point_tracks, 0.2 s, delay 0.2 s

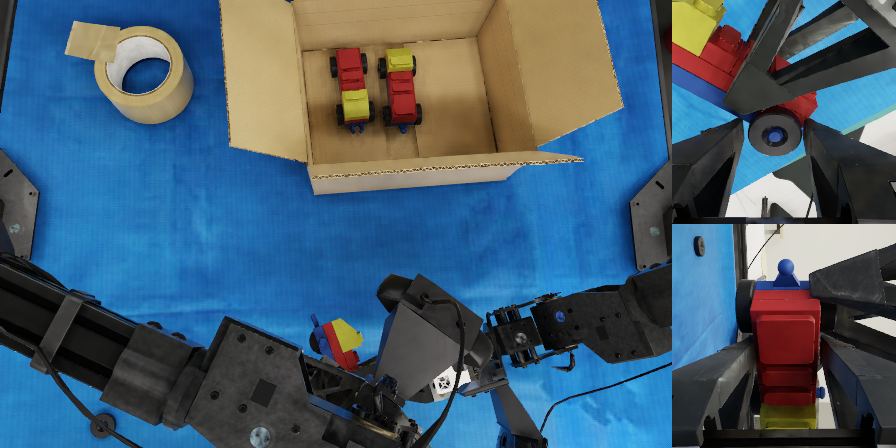R 20 152 526, -96 27 -6, 0 -21 -98, 31. L 12 171 494, 1 20 98, 81 58 -12, 27. Camera 681, 2 -21 -98
0: (474.0, 345.6, 0.533)
1: (355.7, 379.2, 0.551)
2: (357.6, 383.2, 0.501)
10: (352.2, 437.7, 0.376)
11: (370.5, 428.7, 0.491)
12: (328.9, 396.8, 0.496)

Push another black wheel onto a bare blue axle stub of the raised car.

0: (474.8, 345.5, 0.533)
1: (356.6, 379.4, 0.545)
2: (358.2, 382.5, 0.506)
10: (351.4, 434.6, 0.387)
11: (365.4, 422.5, 0.503)
12: (334.1, 398.9, 0.507)
